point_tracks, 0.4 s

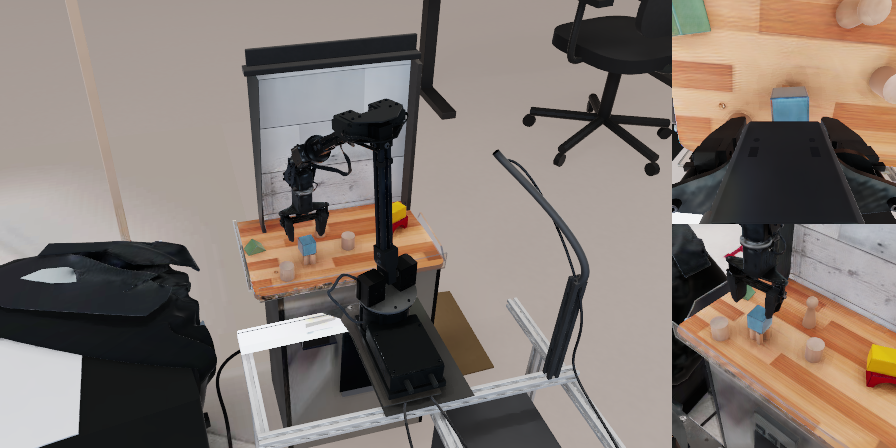R -62 14 1277, 0 82 57, 94 -20 28, 55. Camera 839, 0 -81 -59
0: (303.2, 179.0, 1.209)
1: (287.0, 234.8, 1.267)
2: (322.7, 227.2, 1.288)

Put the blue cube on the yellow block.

0: (304.4, 180.3, 1.216)
1: (287.9, 235.9, 1.274)
2: (324.0, 228.2, 1.295)
